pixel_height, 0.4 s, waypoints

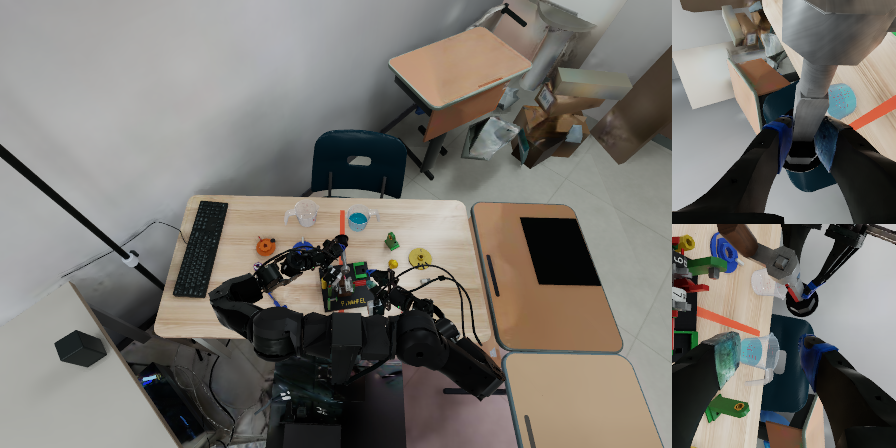R 117 1010 394, -69 34 64, -8 -91 40, 37. L 39 1034 499, 73 48 48, -44 88 -21, 14. Camera 1268, 2 87 50, 100 -2 0

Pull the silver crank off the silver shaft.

R358275264526473477501 L342250234500500500486
